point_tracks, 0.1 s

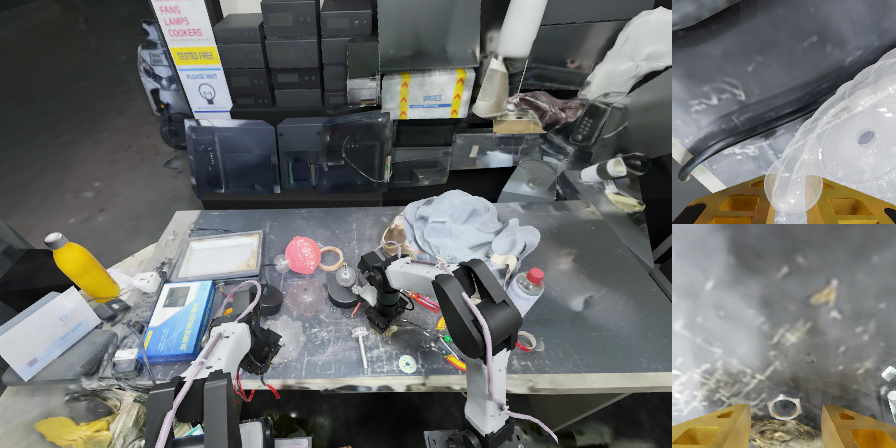R 137 278 878, 5 72 70, 73 -50 46, 30. L -168 341 799, 14 57 81, 47 -76 45, 12. Camera 842, -3 -70 -71
0: (387.5, 300.0, 0.795)
1: (378.8, 329.3, 0.867)
2: (390.7, 317.7, 0.890)
10: (253.3, 345.9, 0.702)
11: (273.5, 352.1, 0.806)
12: (266.5, 364.0, 0.792)

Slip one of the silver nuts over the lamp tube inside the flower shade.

0: (387.3, 301.4, 0.799)
1: (378.4, 330.1, 0.872)
2: (390.0, 318.7, 0.894)
10: (253.3, 346.0, 0.702)
11: (272.8, 353.3, 0.805)
12: (267.3, 362.8, 0.793)
